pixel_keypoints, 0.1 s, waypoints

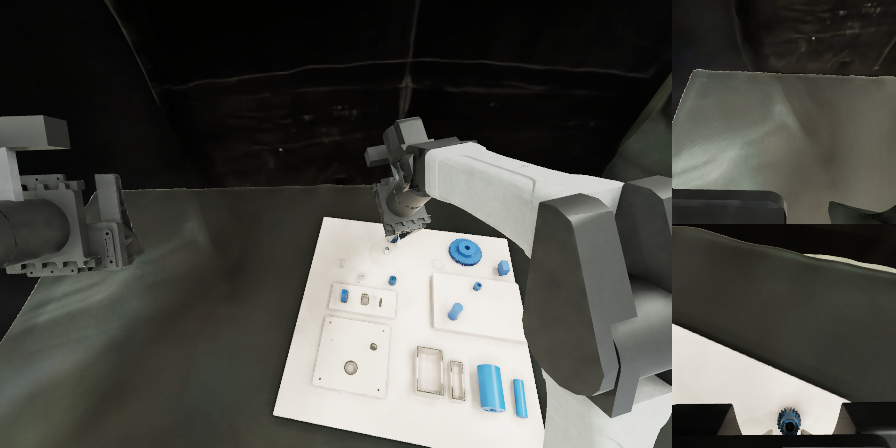R 118 26 636, -9 26 96, 97 -20 14, 24. L -290 35 405, -4 -13 99, 100 -5 4, 74. Camera 546, -2 -63 -78

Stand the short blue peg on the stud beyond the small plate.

R581511388547537409572529411 L185584501310538501235544501
